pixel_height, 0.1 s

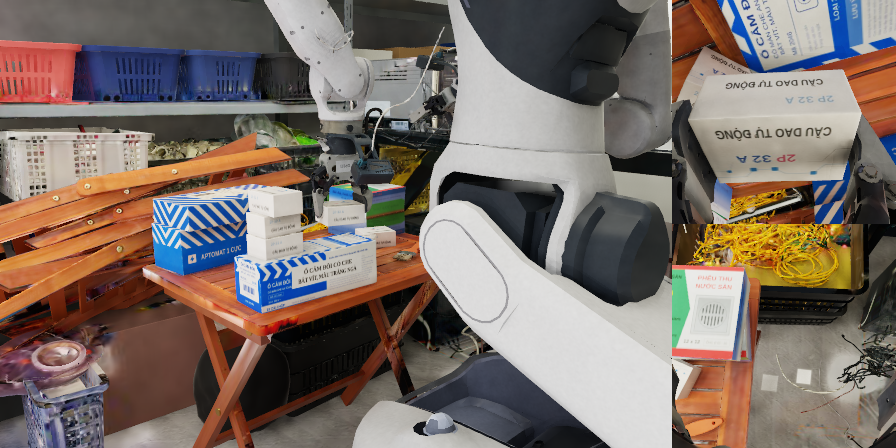R 216 67 1401, -57 57 58, 71 -1 70, 126. L 8 219 1044, -1 100 0, -91 0 -41, 83. Camera 334, 0 22 97, 100 0 0

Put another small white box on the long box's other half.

L338218115500482499483
